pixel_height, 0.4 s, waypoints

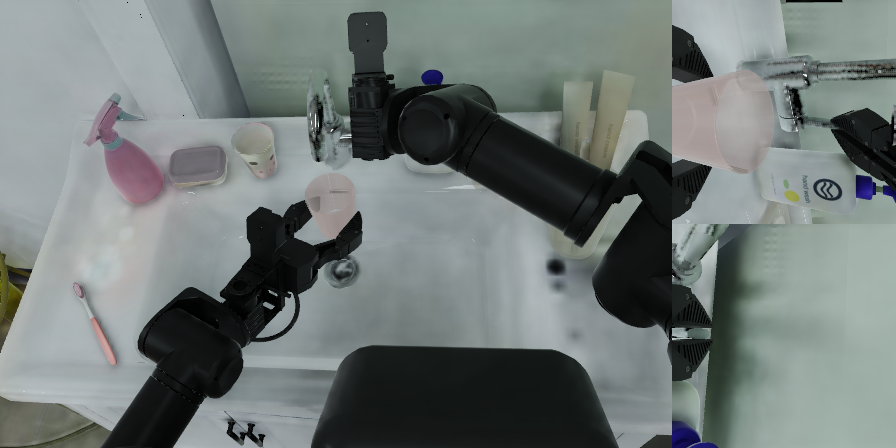R -35 736 678, -6 69 72, 100 6 3, 11. L -111 847 551, 44 36 82, 88 -1 -47, 70. Camera 879, -11 84 53, 99 13 0

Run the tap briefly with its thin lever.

R376101144498500500494 L338212032500500500479
